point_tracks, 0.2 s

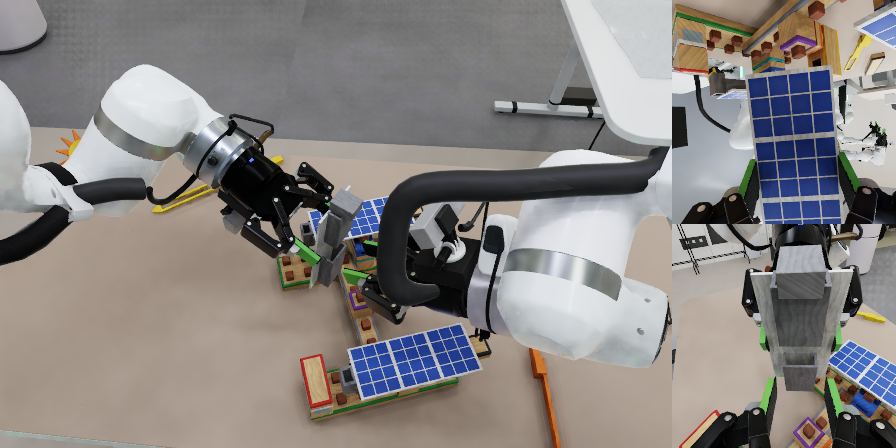R 36 53 682, -78 -14 61, 53 -66 53, 50. L -9 22 687, 78 62 -2, 53 -66 53, 72. Camera 738, 0 -64 -77
0: (443.6, 281.5, 0.609)
1: (349.3, 281.5, 0.663)
2: (375.3, 245.5, 0.700)
10: (260.9, 185.9, 0.689)
11: (347.3, 218.4, 0.712)
12: (311.0, 264.1, 0.663)

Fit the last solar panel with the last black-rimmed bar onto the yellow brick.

0: (449.9, 283.6, 0.604)
1: (354.5, 283.6, 0.659)
2: (380.3, 247.0, 0.696)
10: (260.9, 185.8, 0.689)
11: (339.9, 227.6, 0.701)
12: (319.2, 253.5, 0.673)
